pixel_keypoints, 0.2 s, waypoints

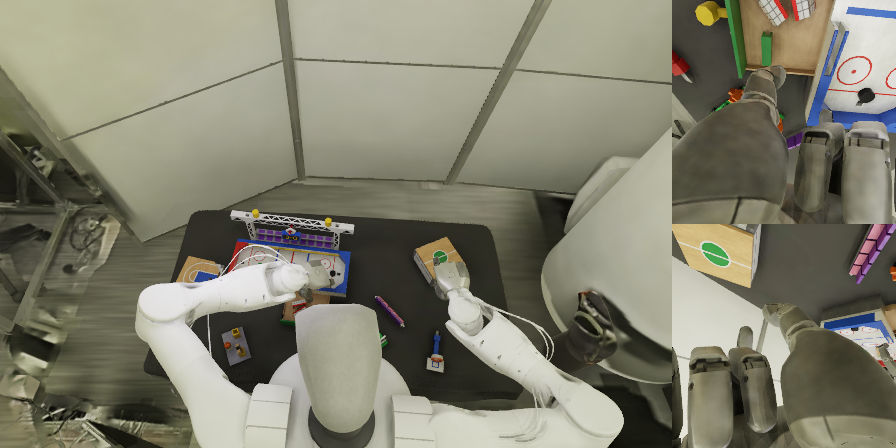R 312 151 1220, 7 5 100, -15 99 -4, 21, tips -48 -75 196, -44 -102 195, -28 -73 99, -8 -77 94, 10 -84 84. L -61 213 1290, -9 41 91, 73 -60 34, 57, tips -57 60 197, -54 127 196, -28 77 99, -7 79 94, 11 85 83. Camera 1320, 2 -54 -84

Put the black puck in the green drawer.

R610578500602562500601585500t500499500i500500500r500500500 L493557530498565528484595520r500500500
